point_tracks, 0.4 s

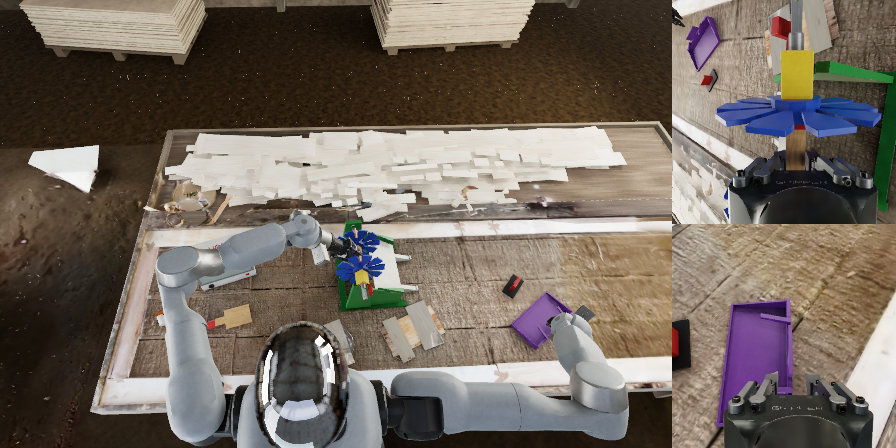R 772 370 1333, 39 25 88, 60 66 -45, 32. L 80 113 1343, 62 31 72, -76 47 45, 22. Camera 1412, 2 -55 -84
0: (562.0, 330.1, 1.227)
1: (551.3, 324.4, 1.344)
2: (564.0, 336.2, 1.321)
10: (337.6, 246.9, 1.256)
11: (354.0, 258.6, 1.352)
12: (363.4, 253.5, 1.333)

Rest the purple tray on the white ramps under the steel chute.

0: (562.2, 329.9, 1.238)
1: (551.8, 324.1, 1.356)
2: (564.3, 335.7, 1.333)
10: (337.5, 245.8, 1.259)
11: (356.2, 256.6, 1.350)
12: (360.7, 254.1, 1.341)
